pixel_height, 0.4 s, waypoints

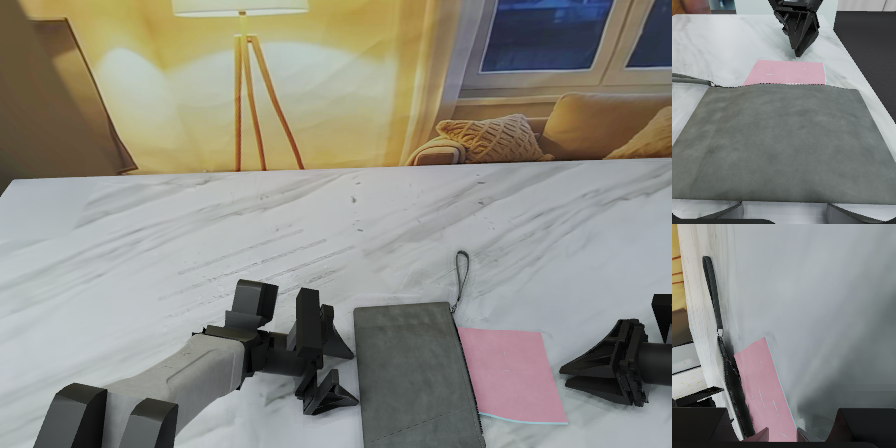R 341 670 344, -68 58 45, 45 82 -36, 24. L 7 686 354, 93 37 6, 7 0 -100, 74. Camera 696, -1 70 71, 100 2 0

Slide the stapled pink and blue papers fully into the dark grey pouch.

R568381013501499498500 L349387000498500501501
